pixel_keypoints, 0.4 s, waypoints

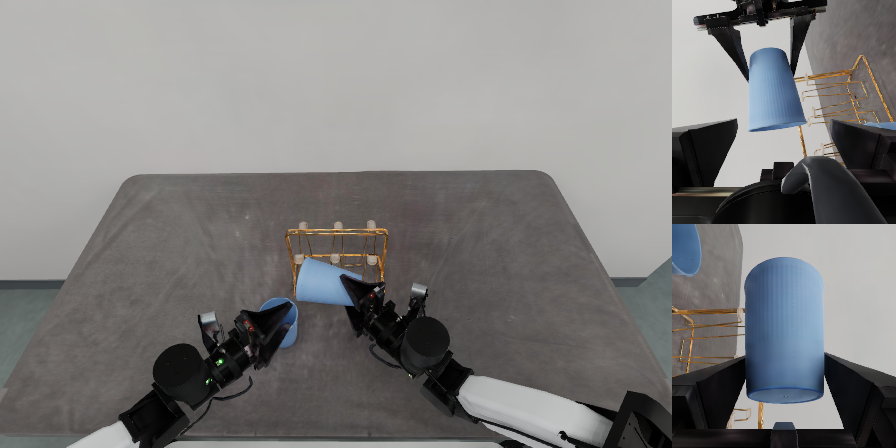R 18 119 654, -65 -57 51, 0 -67 -75, 64. L -90 166 625, 72 -49 49, -12 61 78, 88. Camera 788, -2 -65 -76

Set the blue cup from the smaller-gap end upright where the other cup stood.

R557666500509605478510586524 L421674546476627530470581540
